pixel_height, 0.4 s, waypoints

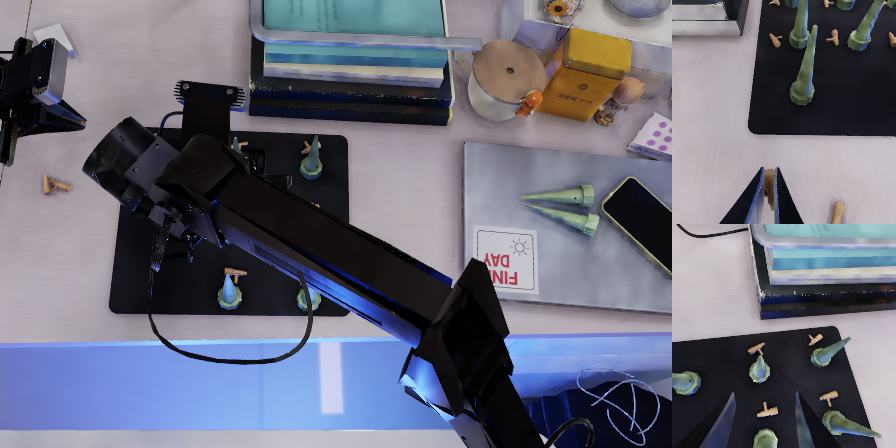R -43 711 375, 21 69 70, 98 -15 -14, 40. L -244 783 448, 77 64 2, 4 -1 -100, 7. Camera 849, 10 92 38, 99 -11 0

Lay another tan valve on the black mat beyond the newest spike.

R284157146483485486499 L127129050501500500493
